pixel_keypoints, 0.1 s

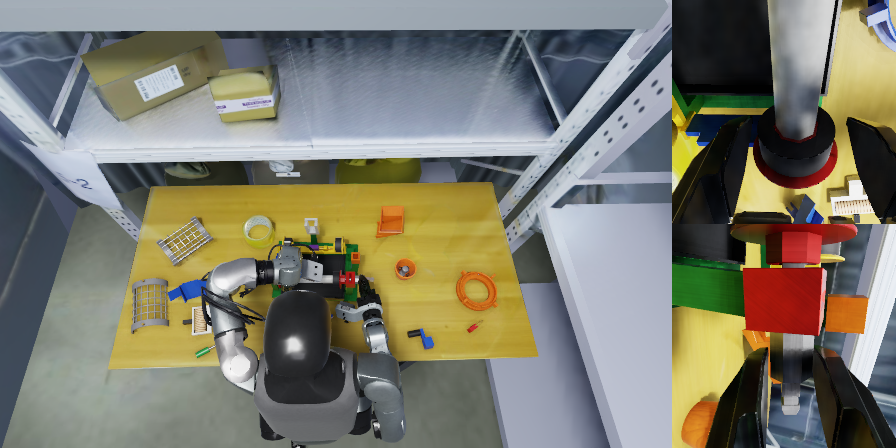R 75 158 1047, -17 -71 69, -7 -69 -72, 22. L -138 157 1063, -15 45 88, -6 89 -46, 55. Camera 1116, 2 -46 -89

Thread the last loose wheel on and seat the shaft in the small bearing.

R536640500527587493526581508 L452559502448599504451565500
